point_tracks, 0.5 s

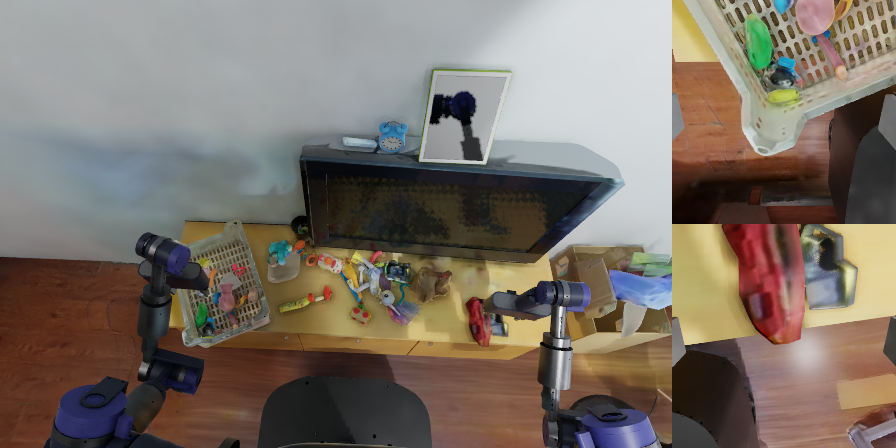R 519 284 1265, 3 38 92, 98 16 -10, 90. L -427 198 1175, -1 49 87, 100 6 -2, 90. Camera 1436, 0 -47 -88
0: (515.5, 307.0, 1.154)
1: (483.3, 311.0, 1.271)
2: (518.9, 317.5, 1.260)
10: (176.0, 276.3, 1.070)
11: (208.4, 292.9, 1.174)
12: (171.4, 290.3, 1.176)

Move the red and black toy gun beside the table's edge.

0: (502.2, 329.5, 1.216)
1: (472.7, 328.2, 1.335)
2: (506.1, 337.6, 1.322)
